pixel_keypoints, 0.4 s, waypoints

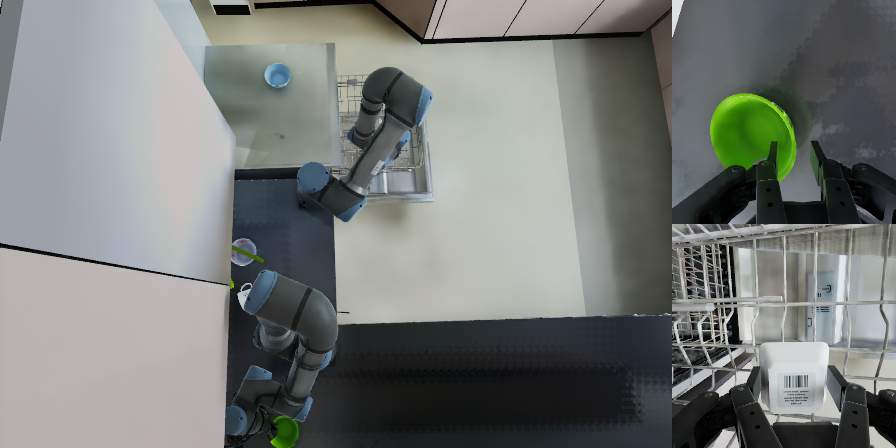R 211 -318 1961, -22 18 96, 97 0 22, 63. L -227 698 1401, 22 44 87, -60 -64 48, 32. Camera 2418, 0 -20 -98

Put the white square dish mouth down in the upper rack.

R550394509537407510546406506 L426792516435781516443803513
